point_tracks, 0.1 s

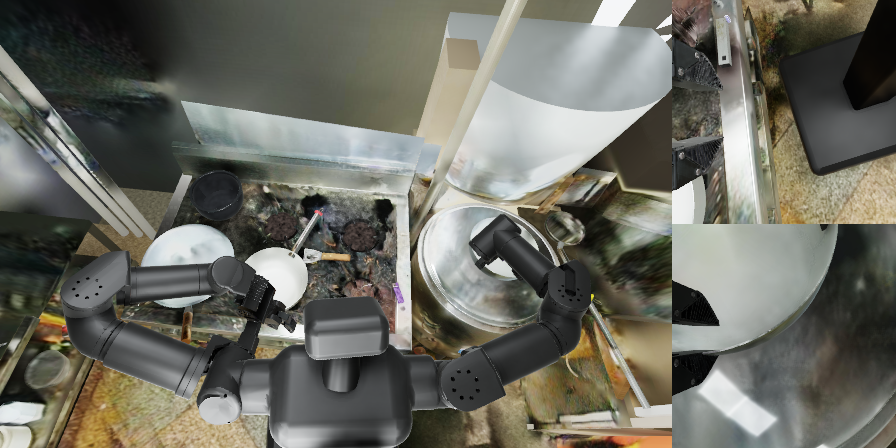R 531 145 1252, 18 39 91, -80 59 -9, 24. L -157 312 1045, 20 57 80, -94 -11 31, 45. Camera 1232, 3 -52 -85
0: (489.8, 253.6, 1.143)
1: (486.9, 260.2, 1.254)
2: (477.7, 267.4, 1.250)
10: (270.3, 312.6, 0.949)
11: (274.6, 324.7, 1.056)
12: (293.9, 329.0, 1.035)

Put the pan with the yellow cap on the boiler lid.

0: (489.8, 254.3, 1.143)
1: (487.1, 260.9, 1.254)
2: (477.3, 268.6, 1.249)
10: (270.3, 312.6, 0.949)
11: (274.5, 324.7, 1.056)
12: (294.1, 329.0, 1.035)
